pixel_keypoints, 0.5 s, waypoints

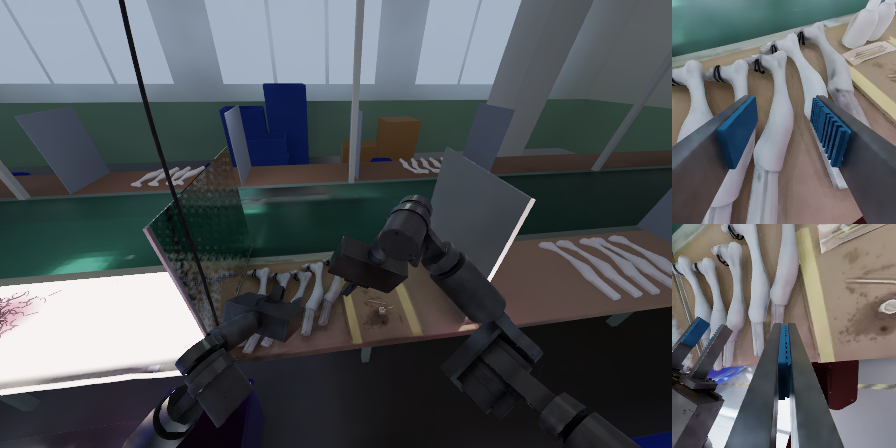R 26 164 571, -32 61 72, 93 35 11, 0. L -124 201 607, 23 7 97, 96 18 -23, 44. Base. Camera 585, 1 -82 -57

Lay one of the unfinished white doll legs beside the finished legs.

R530563500507596500514600500 L430634500464616502444609498 B525499496
